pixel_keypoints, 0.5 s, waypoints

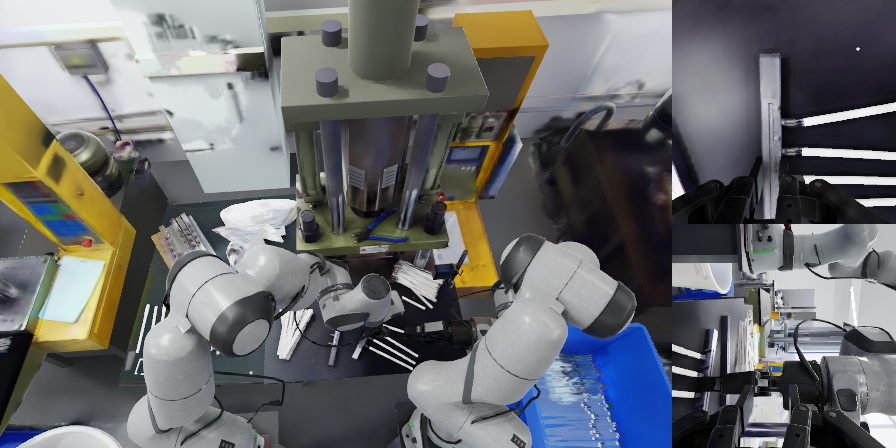R 208 309 1149, -100 0 3, -2 -54 -84, 36. L 98 333 1260, 2 53 85, 88 39 -26, 17. Camera 1327, -2 -53 -85

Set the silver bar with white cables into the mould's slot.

R615663500572666497574659503 L526629478529651481522647478
